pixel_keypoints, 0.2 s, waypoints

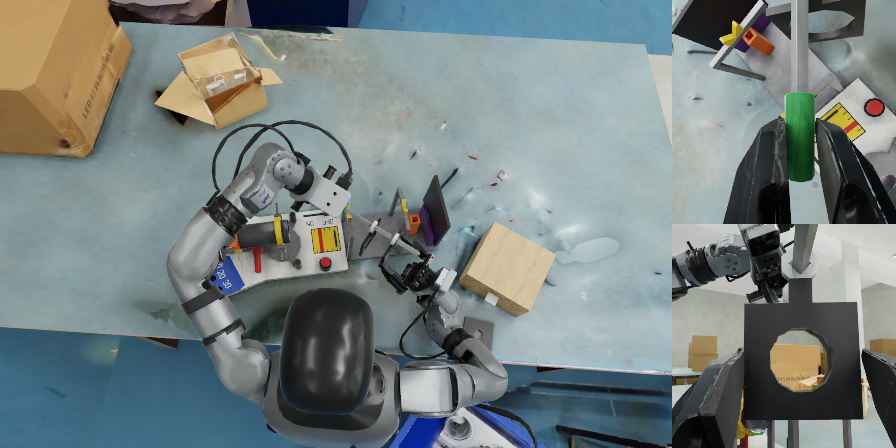R 114 55 839, -66 -64 -39, 55 -76 34, 65. L 0 -38 807, 56 32 76, -52 85 2, 16. Camera 983, 2 -38 -92

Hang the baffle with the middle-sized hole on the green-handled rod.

R585590504545550512556523496 L460431499497477499503464500
